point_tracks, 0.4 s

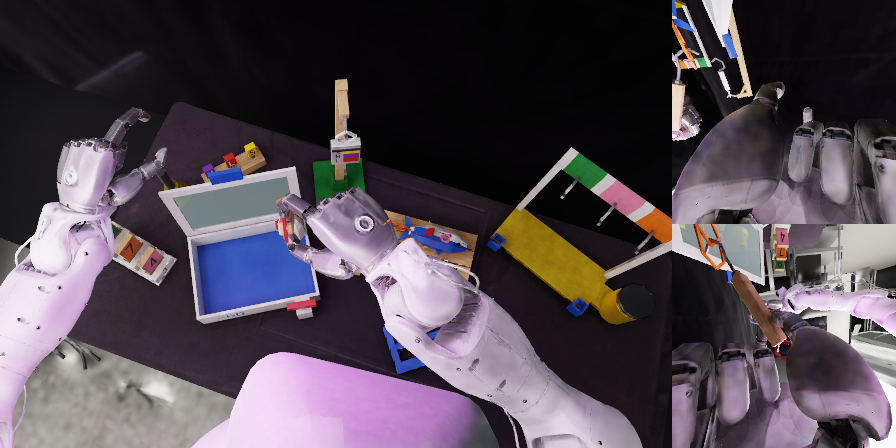R -70 2 711, -70 -7 71, 12 97 21, 17, tips -48 -81 193, -45 -107 194, -27 -77 97, -7 -80 91, 11 -88 81. L -300 -142 815, 58 -58 57, -34 -81 -48, 49, tips -53 66 196, -52 124 196, -27 77 97, -6 80 92, 12 87 83. Camera 1032, 0 -34 -94
0: (347.3, 232.3, 0.625)
1: (285.0, 212.3, 0.707)
2: (288.6, 237.8, 0.715)
3: (-0.048, -0.081, 0.193)
4: (-0.045, -0.107, 0.194)
5: (-0.027, -0.077, 0.097)
6: (-0.007, -0.080, 0.091)
7: (0.011, -0.088, 0.081)
10: (87.3, 175.5, 0.748)
11: (140.1, 117.1, 0.799)
12: (161.9, 155.1, 0.832)
13: (-0.053, 0.066, 0.196)
14: (-0.052, 0.124, 0.196)
15: (-0.027, 0.077, 0.097)
16: (-0.006, 0.080, 0.092)
17: (0.012, 0.087, 0.083)

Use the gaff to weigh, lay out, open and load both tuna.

0: (362.0, 229.5, 0.625)
1: (299.2, 215.2, 0.709)
2: (300.8, 229.0, 0.713)
3: (-0.048, -0.080, 0.194)
10: (87.3, 175.5, 0.748)
11: (139.9, 116.8, 0.799)
12: (162.1, 155.4, 0.832)
